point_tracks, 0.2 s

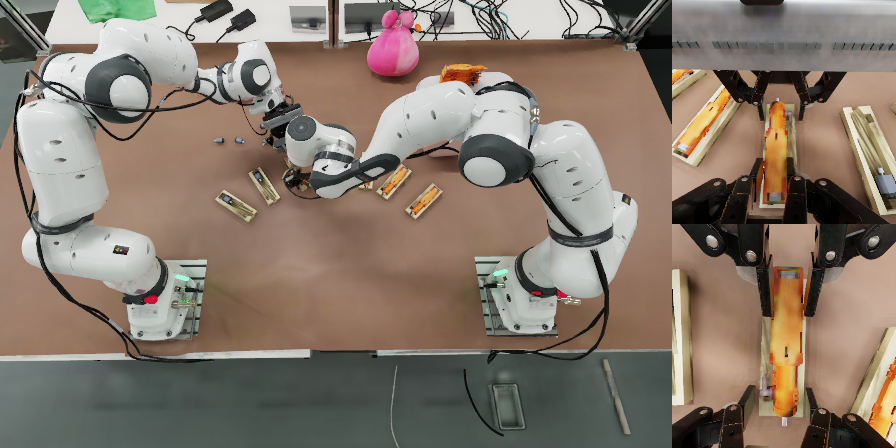R -101 -138 1171, -7 26 96, 88 -43 18, 50. L -143 -230 1168, 29 79 54, -89 43 -16, 24. Camera 1052, 0 -38 -93
0: (305.1, 167.7, 1.055)
1: (296.2, 186.9, 1.165)
2: (315.1, 178.3, 1.177)
10: (279.6, 120.6, 1.103)
11: (287.1, 157.5, 1.164)
12: (299.0, 152.3, 1.171)

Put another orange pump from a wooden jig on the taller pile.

0: (305.1, 167.7, 1.055)
1: (294.8, 187.5, 1.164)
2: (316.5, 177.7, 1.178)
10: (278.7, 118.0, 1.089)
11: (289.5, 154.3, 1.150)
12: (295.1, 151.9, 1.153)
